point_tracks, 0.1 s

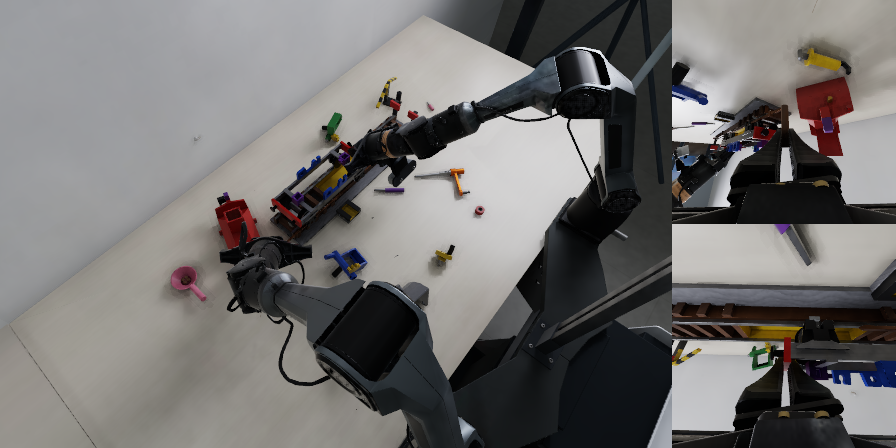R 45 -169 951, -53 -4 85, -67 63 -39, 6. L -127 39 808, -3 -22 97, -100 5 -2, 9. Camera 797, 0 -52 -85
0: (388.1, 144.9, 0.849)
1: (358.9, 148.3, 0.956)
2: (351.6, 154.6, 0.946)
10: (262.6, 263.0, 0.691)
11: (264.0, 244.2, 0.808)
12: (278.8, 243.5, 0.809)

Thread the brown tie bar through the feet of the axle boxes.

0: (388.0, 145.0, 0.849)
1: (358.0, 149.1, 0.955)
2: (352.4, 153.9, 0.947)
10: (267.7, 259.0, 0.696)
11: (271.1, 240.5, 0.813)
12: (281.1, 239.9, 0.813)
